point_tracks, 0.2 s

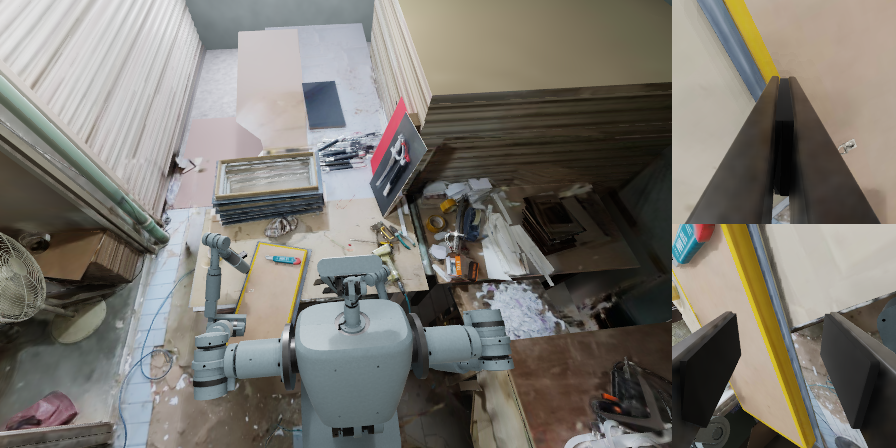R -64 271 1297, -62 24 75, 67 67 33, 51. L -411 212 1375, 21 51 84, 78 42 -46, 0. Camera 1375, -1 -50 -87
0: (338.4, 283.9, 1.207)
1: (315.5, 281.5, 1.285)
2: (326.7, 291.3, 1.309)
10: (233.4, 259.5, 1.275)
11: (247.9, 271.2, 1.371)
12: (245.1, 269.0, 1.380)

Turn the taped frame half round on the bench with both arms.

0: (327.0, 293.7, 1.202)
1: (303.5, 289.8, 1.275)
2: (313.8, 300.3, 1.299)
10: (230.8, 261.0, 1.277)
11: (244.7, 272.9, 1.373)
12: (241.6, 271.1, 1.381)
